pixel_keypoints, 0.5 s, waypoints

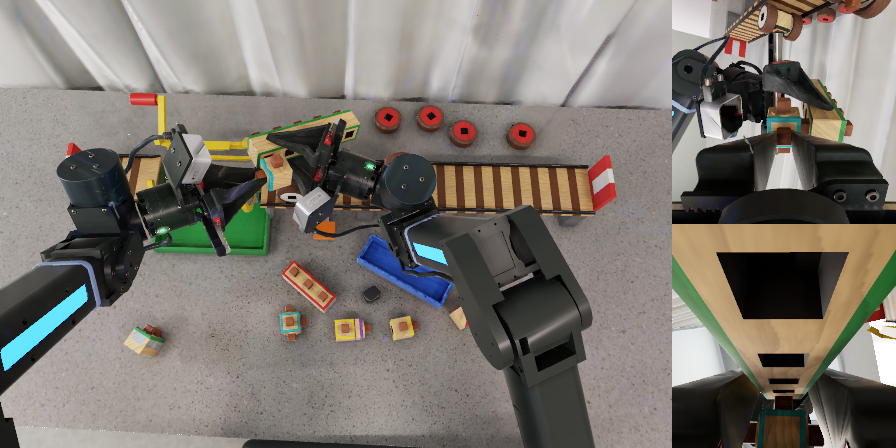R -83 -105 668, -94 -33 -2, -20 52 83, 31. L -103 -58 635, 88 -34 34, -47 -78 42, 13. Camera 845, -1 -33 -94

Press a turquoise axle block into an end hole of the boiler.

R519437498434397514433410475 L317467513401407518409423529
